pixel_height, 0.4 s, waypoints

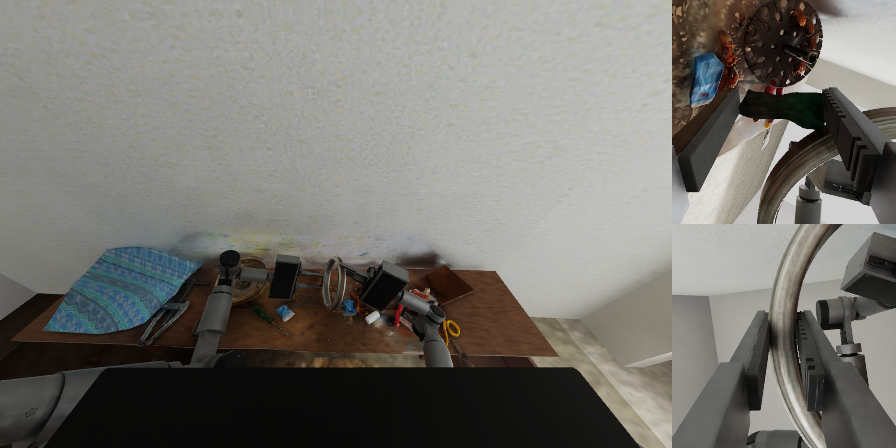R 16 468 357, -90 -30 31, -34 94 -6, 13. L -63 620 410, 93 36 13, 29 -89 36, 42. Base. Camera 753, 0 64 77, 100 0 0

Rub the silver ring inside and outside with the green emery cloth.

R342267285500500500487 L321274150527511504494 B500500500
